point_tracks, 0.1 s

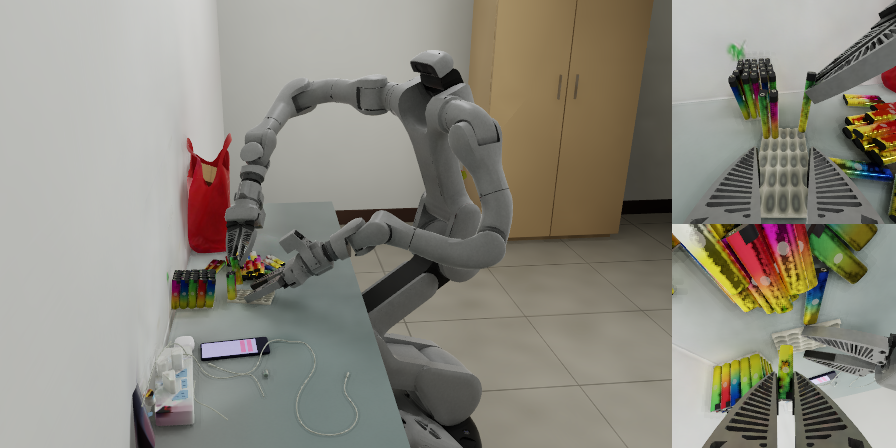R -274 102 1870, -11 88 -46, 95 -4 -30, 19. L -226 184 1847, -85 46 27, 11 -34 93, 65. Base. Camera 826, 0 -94 -34
0: (243.8, 222.5, 1.925)
1: (230.0, 261.0, 1.876)
2: (243.0, 260.6, 1.864)
10: (289.6, 272.4, 1.815)
11: (256.4, 285.1, 1.887)
12: (249.5, 298.7, 1.808)
base: (0.000, 0.000, 0.000)

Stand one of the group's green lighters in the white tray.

0: (240.3, 225.3, 1.909)
1: (229.3, 264.8, 1.859)
2: (240.9, 264.8, 1.854)
10: (289.8, 273.0, 1.816)
11: (256.6, 286.2, 1.886)
12: (250.0, 299.1, 1.810)
base: (0.000, 0.000, 0.001)
